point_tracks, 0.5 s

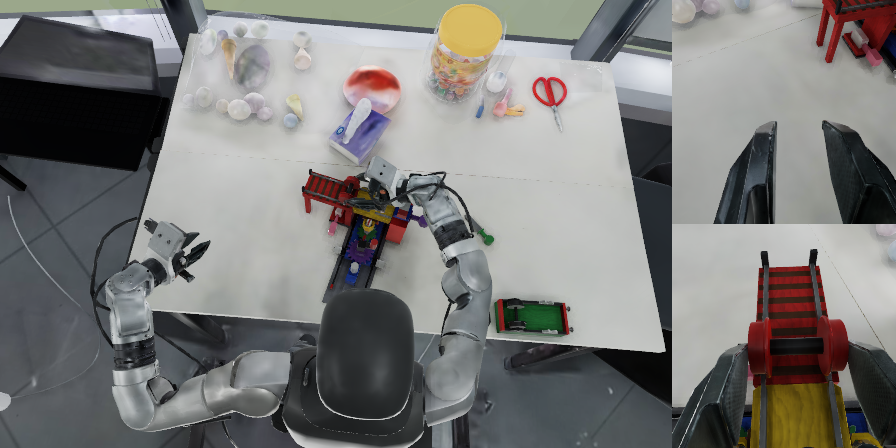R 40 -73 964, -82 -6 56, 33 -86 39, 53. L -261 31 871, 48 -45 75, 82 53 -20, 25. Camera 993, 2 -39 -92
0: (406.3, 190.9, 0.896)
1: (349.4, 204.3, 0.950)
2: (360.2, 175.6, 0.978)
10: (151.2, 273.9, 0.781)
11: (209.2, 246.7, 0.866)
12: (191.5, 234.1, 0.876)

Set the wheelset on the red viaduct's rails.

0: (405.5, 192.5, 0.900)
1: (350.0, 203.2, 0.956)
2: (358.6, 179.8, 0.979)
10: (151.1, 273.8, 0.781)
11: (209.2, 246.7, 0.866)
12: (191.6, 234.1, 0.876)
